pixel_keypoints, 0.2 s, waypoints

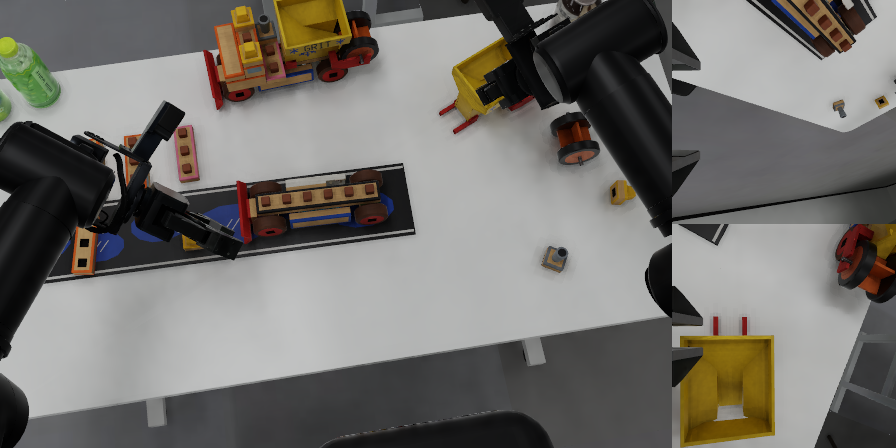R 231 -198 1082, -20 2 98, 83 -52 17, 17. L -141 25 965, 83 43 35, 29 20 -94, 61. Camera 1113, 0 -31 -95

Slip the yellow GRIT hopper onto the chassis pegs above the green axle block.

R685278516641312514659295514 L311470500399539500390519500
